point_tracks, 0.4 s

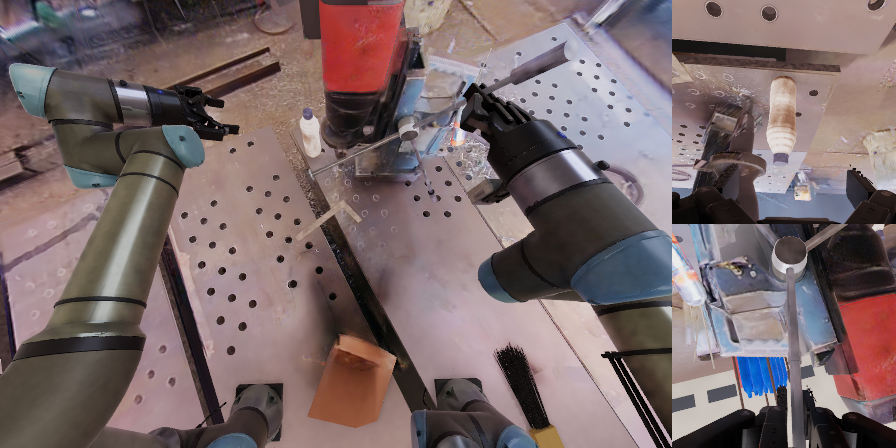R 229 -211 354, -16 -86 48, -96 2 -29, 14. L -273 -278 565, 67 -23 71, -51 -83 21, 87. Camera 782, 1 -25 -97
0: (518.5, 144.8, 0.297)
1: (484.8, 95.8, 0.359)
2: (468.6, 92.6, 0.350)
10: (175.9, 110.1, 0.479)
11: (222.6, 102.0, 0.576)
12: (239.5, 132.0, 0.553)

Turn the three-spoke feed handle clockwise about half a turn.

0: (543.6, 162.5, 0.343)
1: (505.0, 120.9, 0.413)
2: (502.6, 109.5, 0.390)
10: (175.4, 109.7, 0.478)
11: (222.2, 101.5, 0.575)
12: (239.3, 131.6, 0.552)
